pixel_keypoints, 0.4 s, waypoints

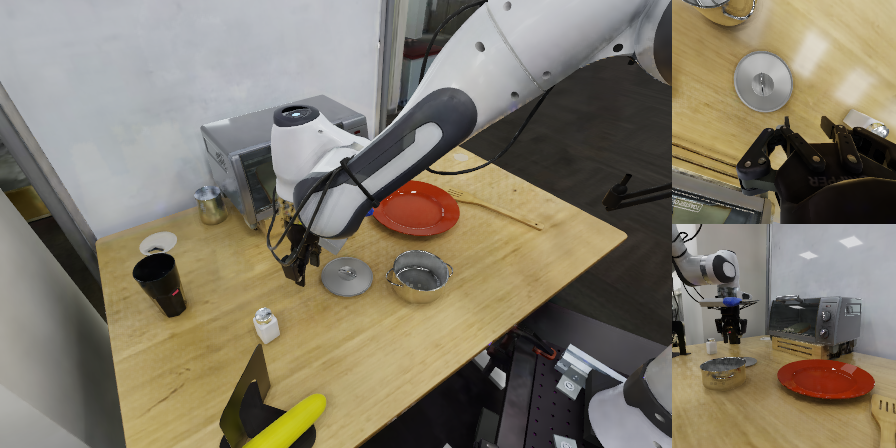R -60 103 720, 0 76 65, -44 58 -68, 58. Camera 615, 0 -76 -65

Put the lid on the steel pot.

R514494560519540549506572558
